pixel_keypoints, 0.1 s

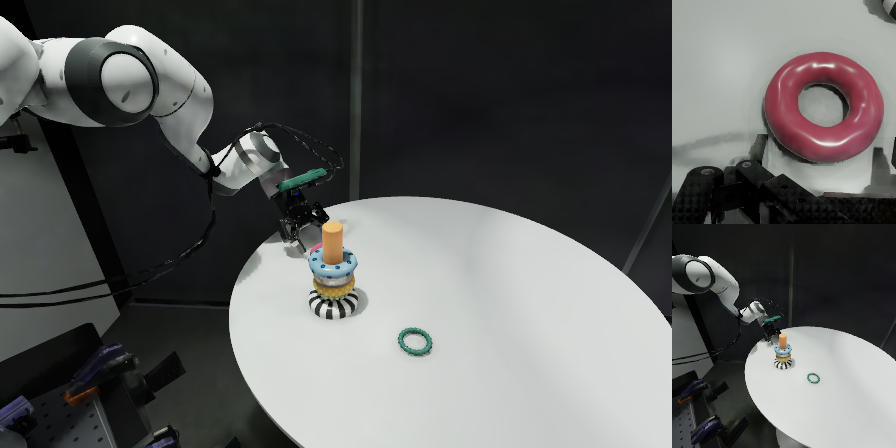R -50 59 911, 51 86 -4, -67 37 -64, 87. Camera 512, -2 -87 -49

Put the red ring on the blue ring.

R461479498499524500468553495
